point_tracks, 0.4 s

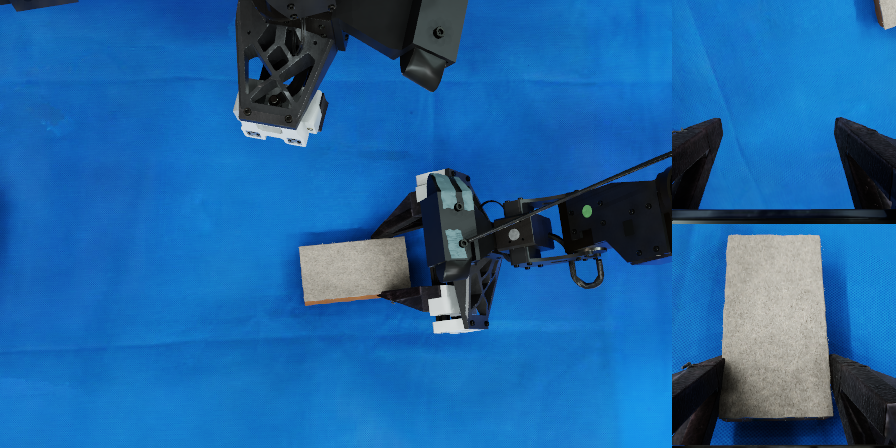R 49 42 765, -80 20 57, -9 -97 22, 54. L -22 -115 621, 10 25 96, -22 95 -23, 62. Camera 776, 1 -23 -97
0: (493.1, 243.9, 0.696)
1: (387.9, 302.2, 0.757)
2: (380.5, 229.9, 0.773)
10: (284.9, 5.3, 0.506)
11: (297.0, 129.3, 0.612)
12: (319.8, 38.0, 0.630)

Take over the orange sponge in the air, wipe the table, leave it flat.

0: (498.2, 225.7, 0.697)
1: (392.4, 285.9, 0.760)
2: (388.1, 205.1, 0.778)
10: (285.0, 5.3, 0.506)
11: (297.0, 129.9, 0.612)
12: (319.9, 37.4, 0.631)
